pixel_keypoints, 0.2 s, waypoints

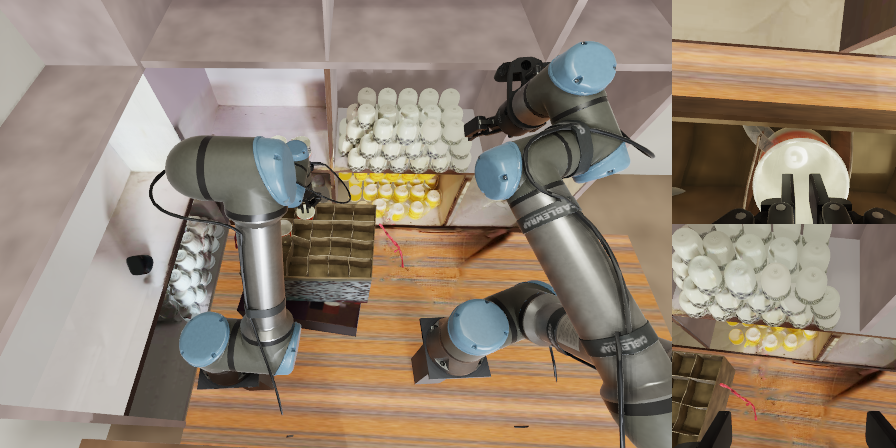R 350 -203 811, -1 4 100, 100 -8 1, 88. L -113 -54 1300, 3 51 86, 100 -5 0, 14. Camera 1020, -2 -51 -86

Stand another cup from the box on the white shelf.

L466453511476481510464482510
